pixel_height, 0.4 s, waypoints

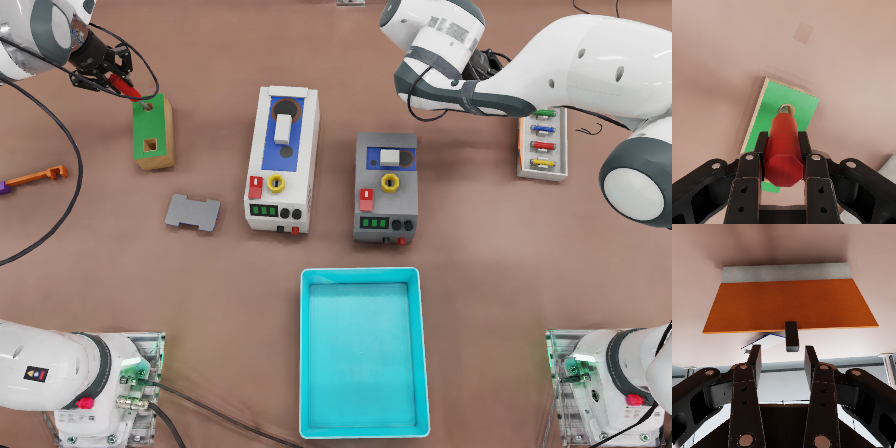R 350 876 580, 77 63 -9, 15 -4 99, 39. L -487 892 630, 13 99 8, 85 -15 50, 27. Camera 1054, -1 95 32, 100 1 0

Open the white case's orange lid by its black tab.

R501102212521521525501 L111072213499500499473
